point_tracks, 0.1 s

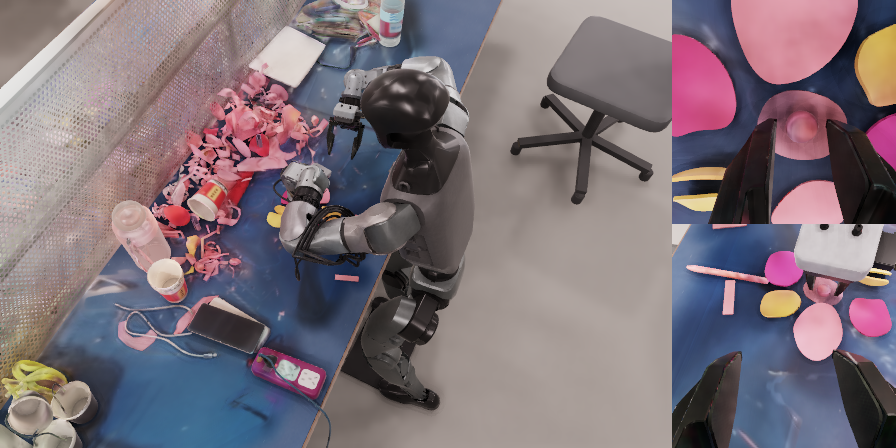R 12 -172 1362, -21 98 2, -97 -21 16, 50. L -70 -28 1372, 10 43 90, 83 47 -32, 26. Camera 1158, -1 -54 -84
0: (351.4, 104.1, 1.360)
1: (355.1, 155.5, 1.357)
2: (327.3, 150.2, 1.368)
10: (299.5, 188.4, 1.264)
11: (314.9, 217.0, 1.364)
12: (299.5, 208.2, 1.379)

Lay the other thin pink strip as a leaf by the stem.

0: (351.4, 104.1, 1.360)
1: (355.2, 155.6, 1.357)
2: (327.1, 150.2, 1.368)
10: (299.2, 189.2, 1.264)
11: (315.5, 218.2, 1.364)
12: (298.3, 208.5, 1.380)
